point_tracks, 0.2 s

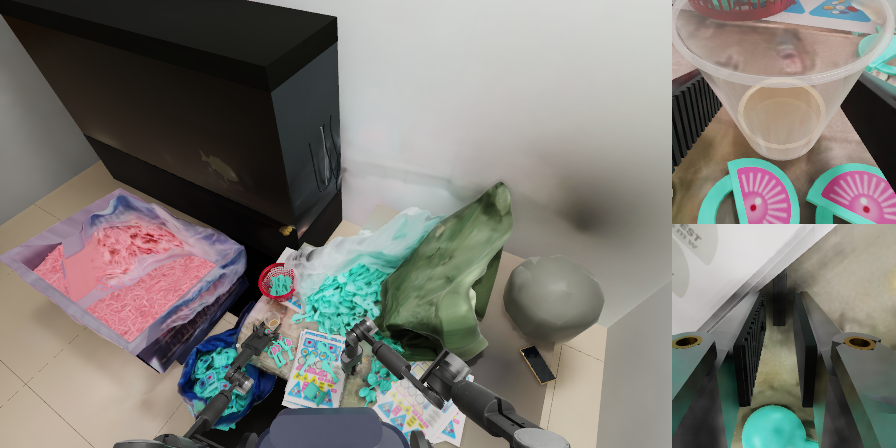R 66 613 1474, 4 64 76, 84 -43 33, 15. L -287 455 1612, 32 -31 90, 93 25 -25, 62. Camera 1548, -3 -65 -76
0: (351.7, 360.3, 1.382)
1: (348.3, 372.7, 1.468)
2: (355.2, 367.9, 1.479)
10: (259.8, 339.0, 1.504)
11: (281.3, 326.2, 1.602)
12: (265.4, 320.4, 1.622)

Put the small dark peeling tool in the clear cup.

0: (351.6, 360.7, 1.383)
1: (347.9, 373.4, 1.468)
2: (355.2, 368.3, 1.480)
10: (259.7, 339.1, 1.505)
11: (281.3, 326.3, 1.602)
12: (265.3, 320.4, 1.622)
